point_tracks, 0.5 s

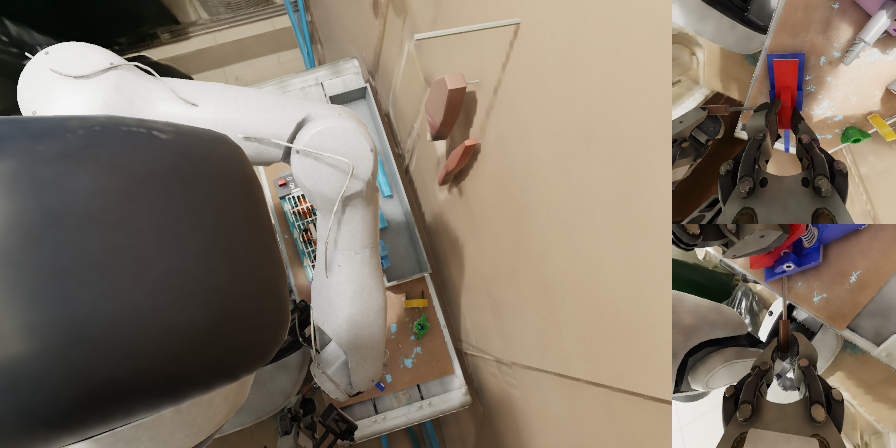R -69 344 973, 0 -60 80, 59 65 48, 14. L 8 245 974, -5 18 98, 69 -71 17, 12. Camera 1056, 0 -19 -98
0: (296.8, 460.7, 0.877)
1: (295.0, 396.4, 0.965)
2: (305.7, 404.6, 0.981)
10: (344.3, 353.8, 0.856)
11: (345.7, 343.1, 0.977)
12: (334.3, 355.5, 0.971)

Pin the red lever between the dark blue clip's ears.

0: (293.6, 456.5, 0.888)
1: (297.3, 395.3, 0.981)
2: (303.9, 400.3, 0.989)
10: (343.3, 352.7, 0.861)
11: (342.7, 344.7, 0.981)
12: (335.9, 352.4, 0.977)
